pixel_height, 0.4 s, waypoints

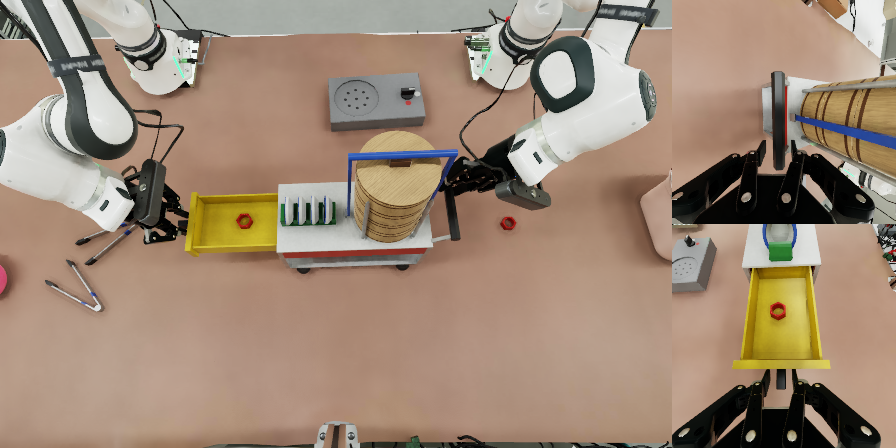R -355 772 292, 42 91 2, 4 0 -100, 39. L 228 718 349, -57 82 -1, -82 -57 -2, 45. Camera 933, -2 94 35, 100 2 0

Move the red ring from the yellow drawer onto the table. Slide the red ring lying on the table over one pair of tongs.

R171217209501501501501 L470181250500500500501
